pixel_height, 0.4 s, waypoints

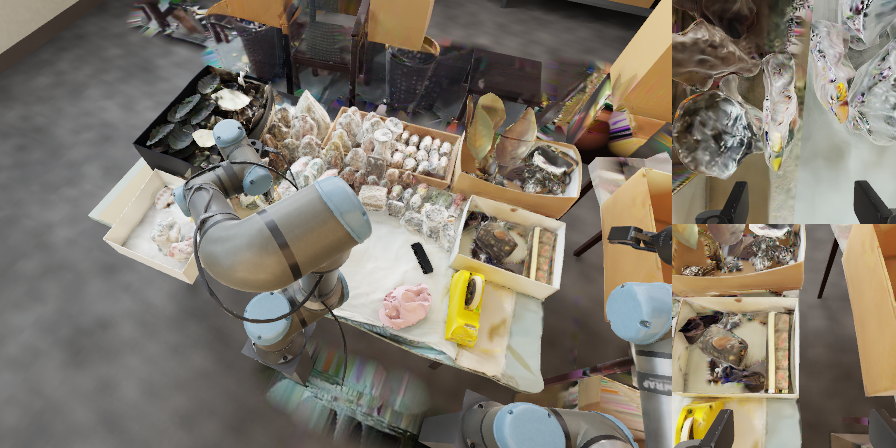R 597 633 322, 19 88 44, 93 -2 -37, 87. L -253 942 658, 5 99 10, 95 -1 -30, 70. Camera 1067, 0 86 51, 100 0 0

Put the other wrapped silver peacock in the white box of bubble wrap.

L291193135519451516500
